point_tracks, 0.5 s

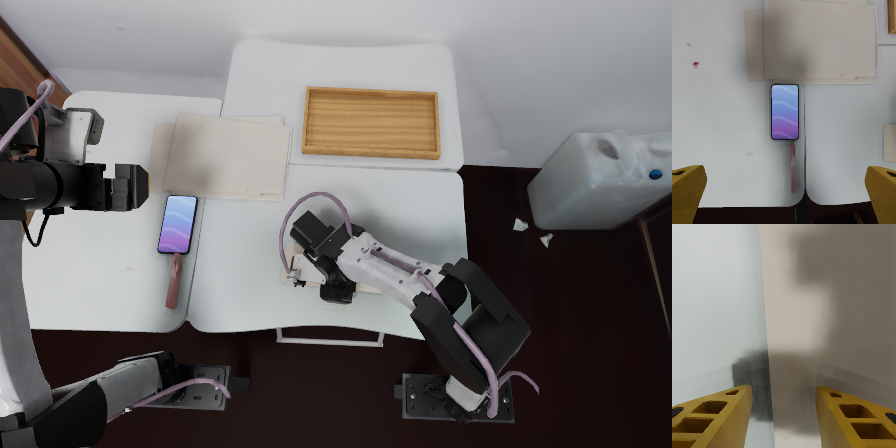R 6 125 871, -2 36 93, 12 -93 36, 36. L -345 -62 614, 0 -13 99, 100 5 0, 94. Camera 879, 2 -35 -93
0: (340.3, 268.6, 0.759)
1: (337.1, 296.6, 0.861)
2: (340.3, 270.5, 0.881)
10: (46.3, 184.9, 0.495)
11: (141.3, 184.0, 0.614)
12: (64.3, 180.4, 0.614)

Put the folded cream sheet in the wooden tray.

0: (341.9, 271.0, 0.763)
1: (339.1, 299.1, 0.864)
2: (342.3, 272.9, 0.884)
10: (46.2, 184.9, 0.495)
11: (141.3, 184.0, 0.614)
12: (64.3, 180.3, 0.614)
